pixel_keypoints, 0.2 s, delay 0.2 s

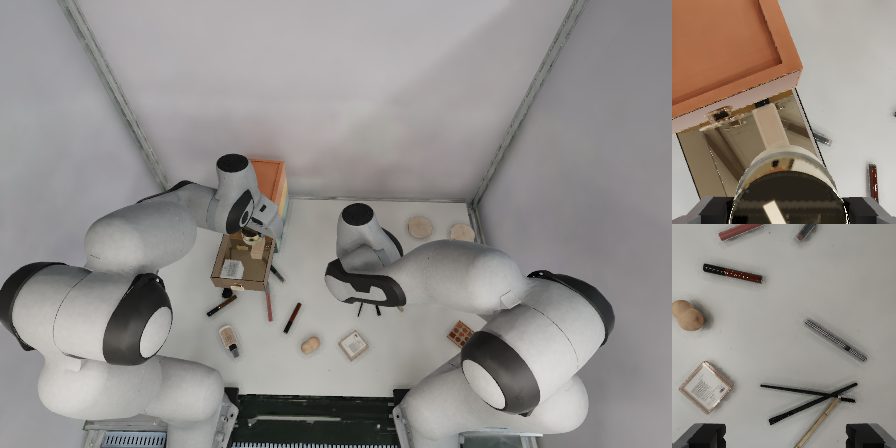R 42 132 1069, -2 55 84, 19 -82 54, 61. L -241 14 1097, -3 54 84, 90 39 -21, 54. Camera 1181, 2 -56 -83

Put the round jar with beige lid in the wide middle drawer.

R465568512477616512459580508 L393470532412509532391504522
